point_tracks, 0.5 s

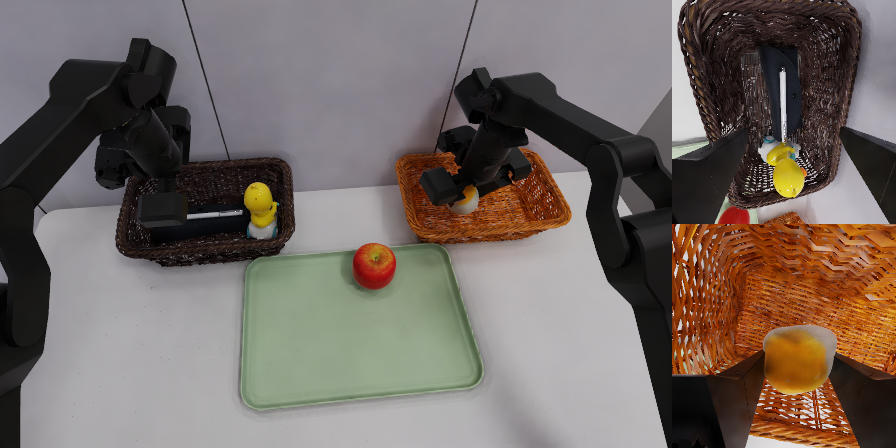R 236 -47 762, -3 51 86, 94 -29 20, 47. L -249 -63 669, -1 34 94, -9 -94 34, 85. Camera 667, 0 -59 -80
0: (485.9, 156.3, 0.659)
1: (447.8, 203.8, 0.755)
2: (479.4, 193.8, 0.769)
10: (152.5, 146.8, 0.557)
11: (183.9, 156.7, 0.687)
12: (181.4, 215.3, 0.651)

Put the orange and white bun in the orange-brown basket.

0: (478.8, 166.4, 0.686)
1: (444.2, 210.5, 0.783)
2: (472.0, 201.6, 0.795)
10: (152.5, 146.8, 0.557)
11: (183.9, 156.6, 0.688)
12: (181.3, 215.6, 0.651)
